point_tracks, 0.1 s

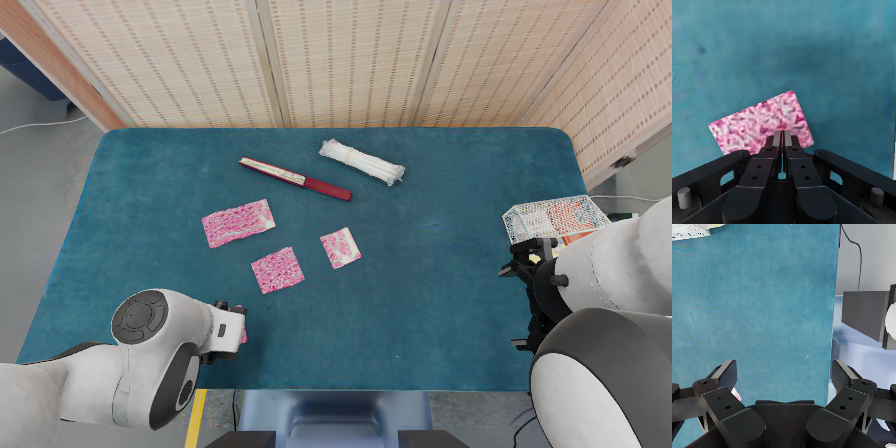R 245 114 432, 0 38 92, -1 92 -38, 85. L -250 248 705, 1 39 92, -11 91 -39, 2. Camera 763, -1 -39 -92
0: (575.5, 291.2, 0.321)
1: (506.4, 269.7, 0.452)
2: (521.8, 347.9, 0.413)
10: (203.9, 329.7, 0.594)
11: (223.7, 339.2, 0.700)
12: (226.1, 329.2, 0.709)

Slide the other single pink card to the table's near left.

10: (200.7, 336.0, 0.591)
11: (221.3, 344.1, 0.697)
12: (223.7, 334.6, 0.705)
